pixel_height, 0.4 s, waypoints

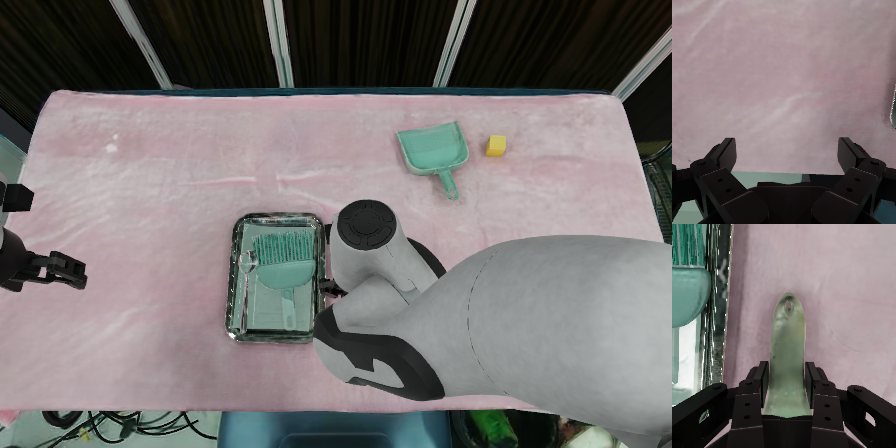R 31 792 200, 0 100 1, 99 0 14, 30. L -421 609 168, 0 100 0, 100 0 4, 85. Camera 833, -1 92 39, 100 1 0

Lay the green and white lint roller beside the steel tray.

R356294026499500500470 L049283224500500500501
